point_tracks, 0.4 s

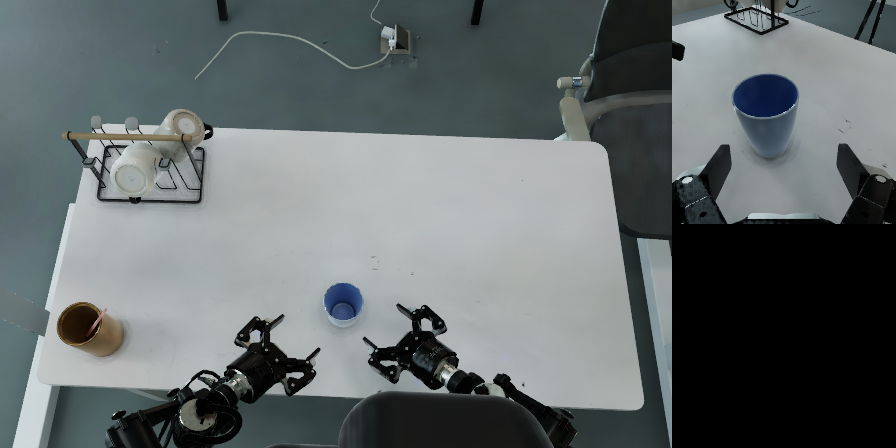R 85 186 1107, -60 -39 69, 72 -64 26, 87. L -65 202 1086, 58 -39 71, -74 -63 25, 88. Camera 1209, 0 -38 -93
0: (426.5, 357.9, 1.024)
1: (361.2, 342.6, 1.093)
2: (400.9, 303.6, 1.122)
10: (256.8, 370.6, 1.001)
11: (280.0, 314.0, 1.100)
12: (322.1, 353.4, 1.073)

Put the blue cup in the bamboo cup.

0: (457.2, 374.0, 1.001)
1: (390.5, 351.5, 1.074)
2: (434.7, 315.7, 1.100)
10: (278.3, 362.5, 1.007)
11: (299.7, 306.5, 1.105)
12: (342.0, 345.6, 1.078)
